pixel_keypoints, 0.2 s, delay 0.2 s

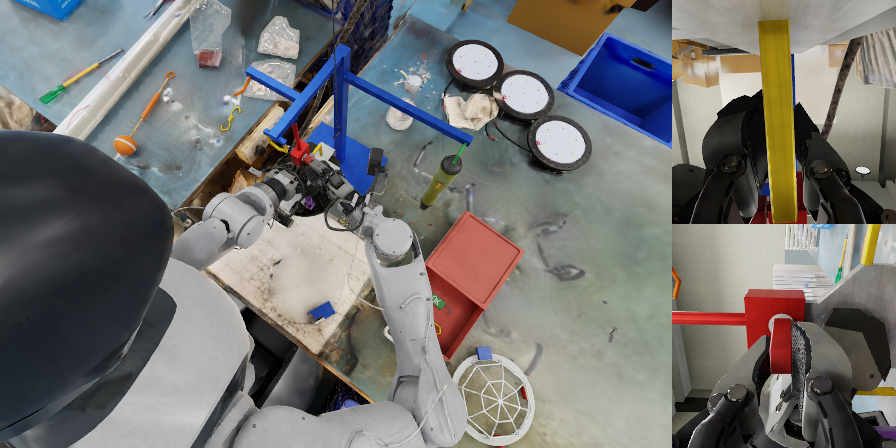R -49 -134 760, -66 -71 23, 3 29 96, 13. L -80 -141 822, 49 -55 68, -83 -52 17, 9. Camera 992, 0 -31 -95

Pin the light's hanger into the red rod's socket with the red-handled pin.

R514467500477405489479419508 L438450505460409508477424504
